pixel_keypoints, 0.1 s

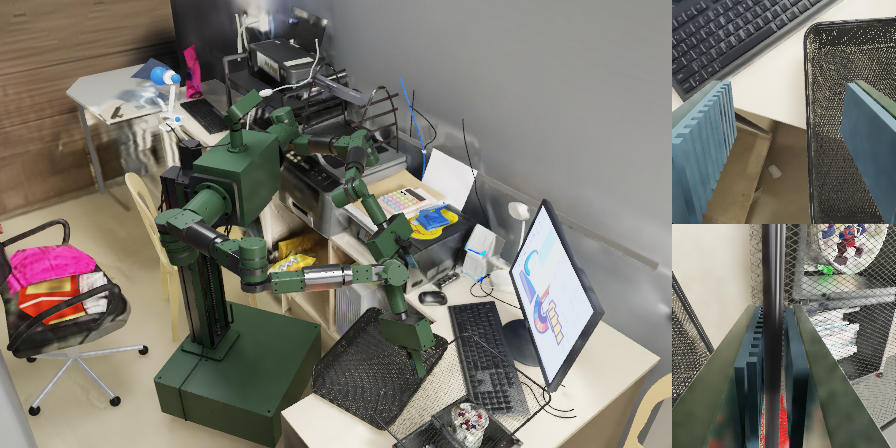R 211 375 1511, 30 94 17, 52 -1 -86, 8. L 214 133 1731, 50 83 23, -58 53 -62, 46. Camera 1341, 0 -83 -56

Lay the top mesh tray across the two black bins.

R574670486584734483588736487 L552518500567576501577560498
